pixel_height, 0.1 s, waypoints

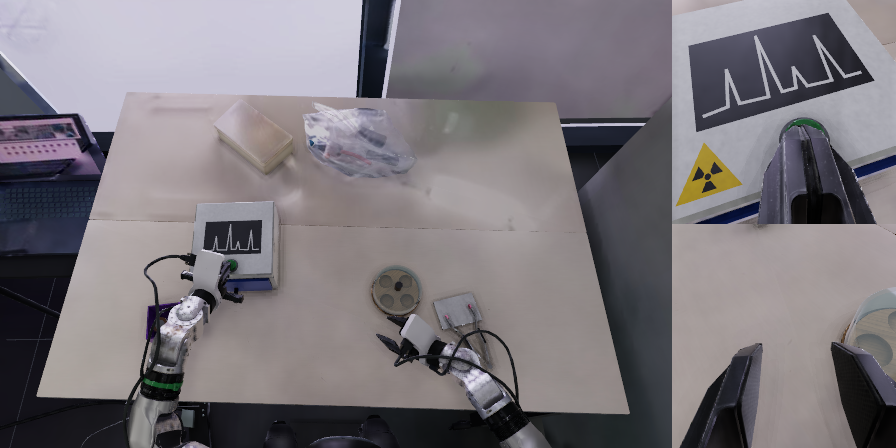R 108 925 208, -75 43 50, 56 1 83, 38. L -221 872 325, 20 54 82, 97 0 -24, 0. Camera 985, 0 90 43, 100 0 0

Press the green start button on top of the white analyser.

R386328060501499501499 L229269101496501500500
